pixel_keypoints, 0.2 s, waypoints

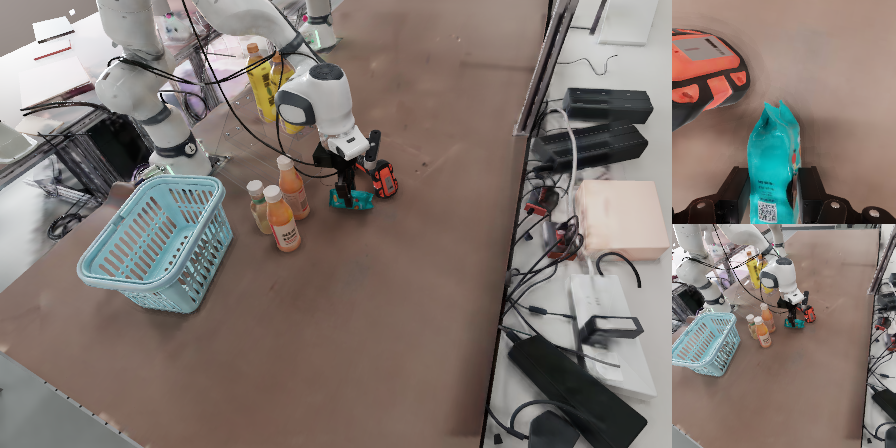R 41 -79 968, 18 65 74, -20 76 -62, 35. Camera 718, -11 -65 -75

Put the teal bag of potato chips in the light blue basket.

R503366422511415428509433431
